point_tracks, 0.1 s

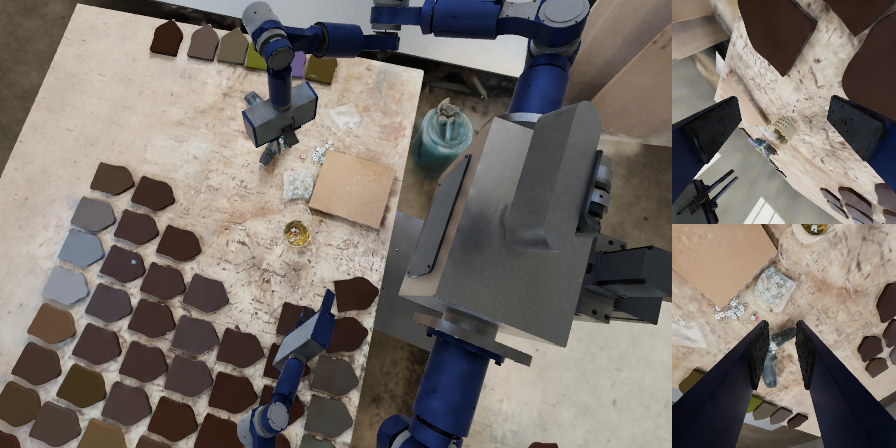R -134 -198 847, -13 26 96, -83 50 -25, 24. L -46 207 872, 21 -47 86, -64 59 48, 86. Camera 1001, 0 -20 -98
0: (281.3, 117.9, 0.732)
1: (290.1, 140.9, 0.853)
2: (274.7, 148.7, 0.842)
10: (304.8, 339.7, 0.770)
11: (306.0, 313.7, 0.898)
12: (331.3, 294.0, 0.847)

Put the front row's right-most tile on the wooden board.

0: (281.9, 119.9, 0.733)
1: (290.8, 142.8, 0.853)
2: (275.5, 150.8, 0.842)
10: (315.3, 333.3, 0.782)
11: (315.5, 312.4, 0.913)
12: (348.9, 301.3, 0.870)
